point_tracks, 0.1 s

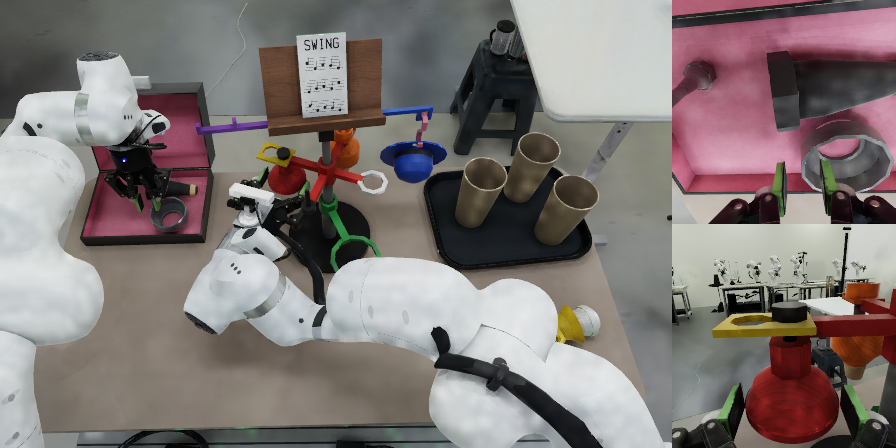R -97 -94 1014, 38 -77 52, 93 31 -22, 87. L -420 -42 1123, 1 74 67, 100 -3 1, 33. Camera 982, -1 -54 -84
0: (260.9, 222.7, 0.951)
1: (264.1, 169.7, 1.025)
2: (312.1, 184.9, 1.002)
10: (133.2, 160.7, 1.042)
11: (160.2, 204.7, 1.123)
12: (136.6, 205.3, 1.122)

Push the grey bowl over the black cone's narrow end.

0: (260.9, 222.7, 0.951)
1: (264.1, 169.6, 1.025)
2: (312.2, 184.9, 1.002)
10: (134.3, 163.5, 1.047)
11: (161.0, 207.2, 1.128)
12: (137.7, 207.7, 1.127)
